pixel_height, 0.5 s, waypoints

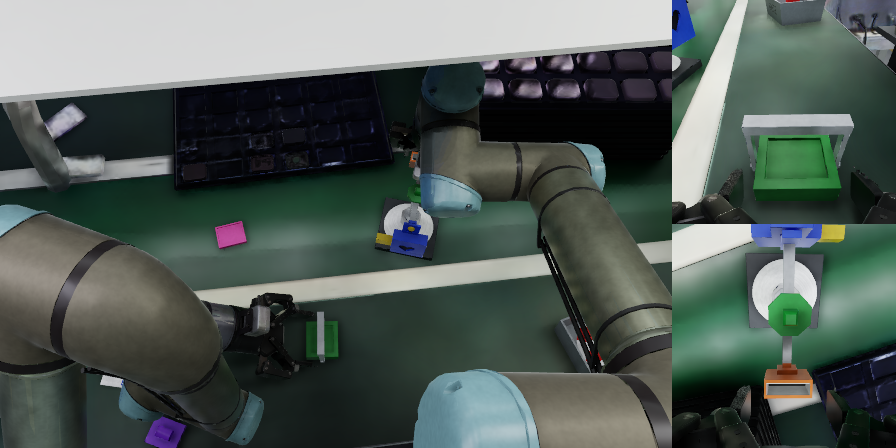R 161 833 538, 4 96 29, -97 -2 23, 64. L -48 1008 248, 79 61 3, 3 1 -100, 86. Camera 1024, 0 90 43, 100 0 0

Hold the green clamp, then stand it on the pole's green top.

R427154192500500500501 L289338044500500500499
